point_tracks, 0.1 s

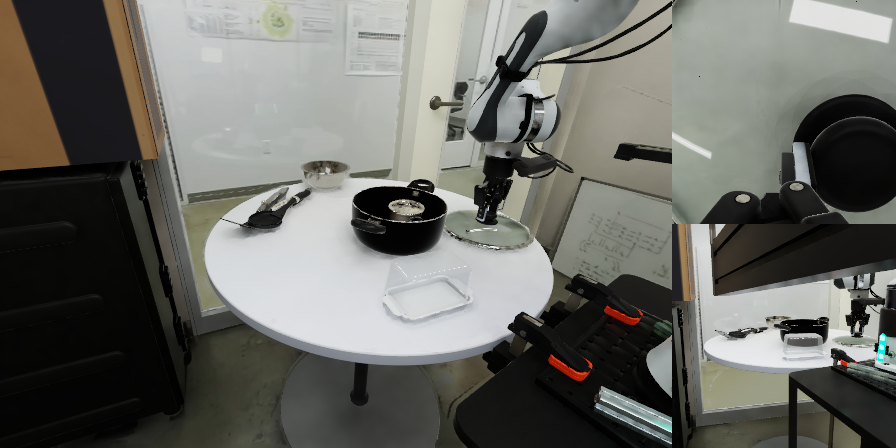R 425 -29 913, -2 90 44, -83 23 -51, 48. Camera 423, 2 -90 -44
0: (497.4, 172.3, 0.860)
1: (494.3, 211.1, 0.930)
2: (479.9, 216.2, 0.895)

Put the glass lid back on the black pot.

0: (502.8, 155.1, 0.835)
1: (495.0, 197.7, 0.894)
2: (489.1, 199.6, 0.880)
